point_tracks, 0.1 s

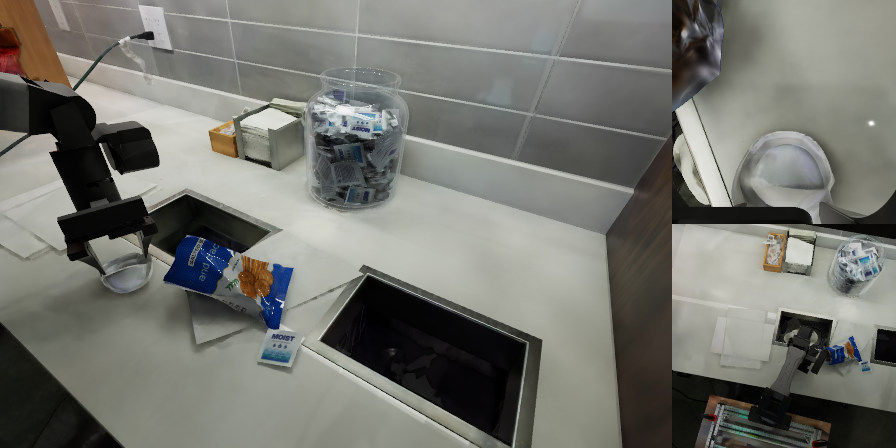R -357 63 554, 14 92 38, -77 34 -54, 58. Camera 410, 3 -80 -60
0: (94.7, 193.4, 0.509)
1: (149.5, 252.0, 0.575)
2: (97.6, 270.8, 0.532)

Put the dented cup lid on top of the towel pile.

0: (94.2, 192.0, 0.507)
1: (147.7, 251.4, 0.572)
2: (99.3, 268.8, 0.533)
